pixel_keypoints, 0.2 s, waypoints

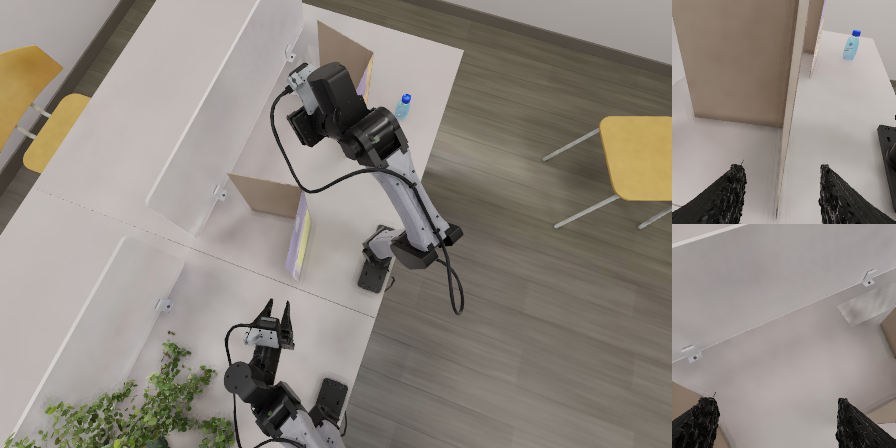R -70 -231 741, -52 -37 77, 75 -64 19, 59. L -133 189 833, 16 -87 47, 99 11 -12, 39. Camera 1059, 0 -29 -96

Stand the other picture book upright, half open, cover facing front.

R496347500453350501480319499 L428707448457626444427617441
